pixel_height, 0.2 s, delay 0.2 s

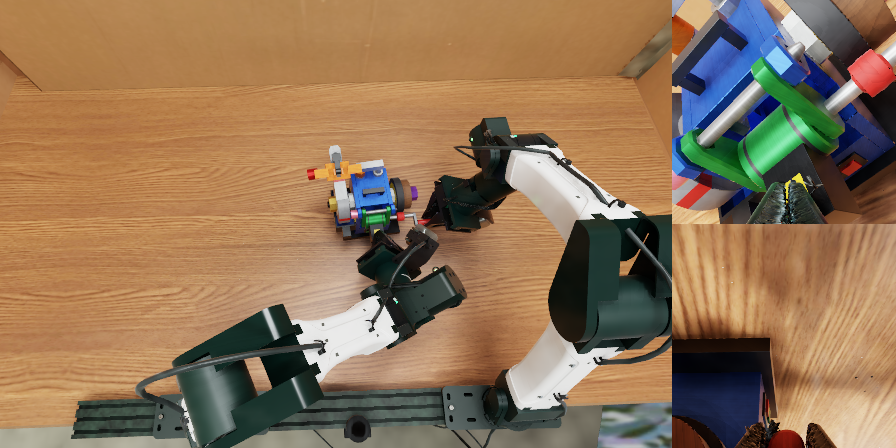R 189 700 282, -49 87 -8, 13 -1 -99, 11. L 88 683 242, -12 43 89, 74 64 -21, 0. Camera 785, 1 93 37, 100 -1 0

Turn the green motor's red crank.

R429220083502499501495 L380239098497501500500
